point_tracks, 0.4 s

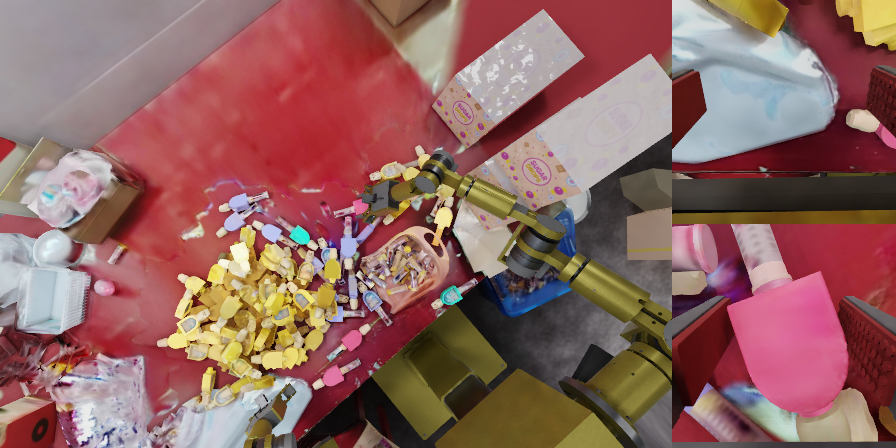R 81 -57 1266, -43 14 89, 6 -98 19, 57. L -180 522 1130, 0 11 99, 76 -65 7, 83. Camera 1304, 0 -10 -100
0: (379.2, 200.1, 1.160)
1: (359.5, 218.4, 1.259)
2: (360.6, 196.0, 1.274)
10: (269.4, 413.6, 1.011)
11: (289.3, 386.1, 1.134)
12: (263.0, 409.6, 1.126)

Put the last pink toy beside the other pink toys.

0: (380.6, 196.9, 1.111)
1: (360.1, 213.1, 1.213)
2: (361.1, 195.9, 1.223)
10: (269.4, 413.5, 1.011)
11: (289.3, 386.1, 1.134)
12: (263.0, 409.5, 1.126)
